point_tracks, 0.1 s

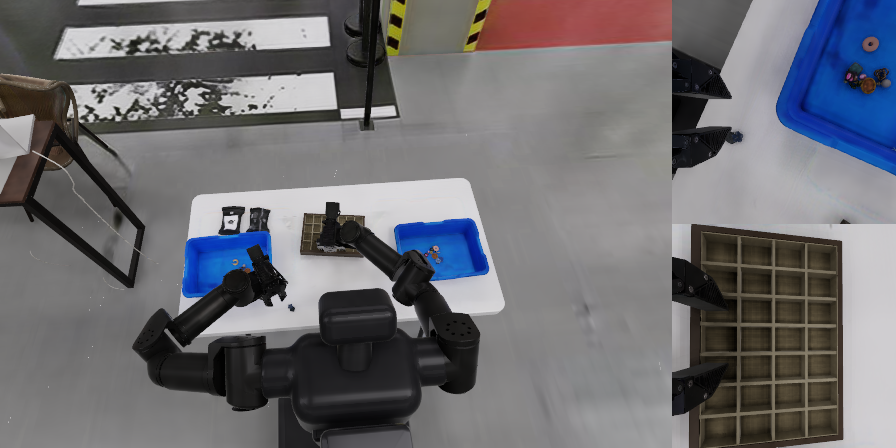R -17 89 1569, 1 23 97, 100 4 -2, 57. L -208 262 1390, -1 49 87, 88 -42 24, 30. Camera 1437, 0 -50 -87
0: (330.9, 241.0, 1.453)
1: (321.8, 246.5, 1.570)
2: (341.5, 247.4, 1.568)
10: (271.1, 287.7, 1.285)
11: (282.2, 296.6, 1.396)
12: (269.0, 303.3, 1.384)

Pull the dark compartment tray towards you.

0: (333.2, 248.3, 1.440)
1: (324.1, 253.4, 1.558)
2: (343.8, 254.3, 1.555)
10: (281.1, 290.5, 1.298)
11: (290.7, 298.4, 1.410)
12: (279.0, 307.1, 1.394)
